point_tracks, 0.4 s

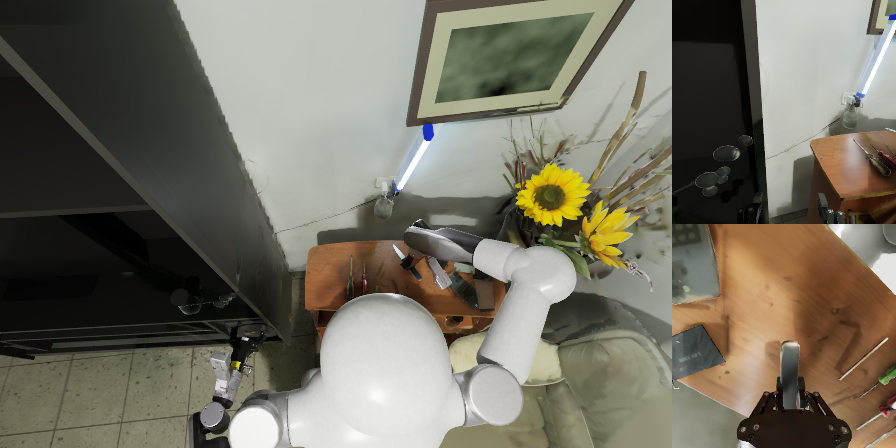R 267 153 1265, 2 48 88, -83 50 -25, 17. L -261 318 1073, 19 -72 66, 98 15 -12, 69. Camera 1234, -2 -47 -88
0: (416.1, 252.9, 1.159)
1: (414.2, 263.7, 1.269)
2: (406.2, 269.2, 1.260)
10: (235.7, 366.9, 0.994)
11: (264.6, 330.7, 1.068)
12: (236.8, 325.3, 1.079)

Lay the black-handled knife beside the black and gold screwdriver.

0: (415.3, 251.8, 1.157)
1: (411.7, 263.4, 1.266)
2: (406.8, 266.8, 1.260)
10: (235.7, 366.9, 0.994)
11: (264.7, 330.7, 1.068)
12: (236.8, 325.3, 1.079)
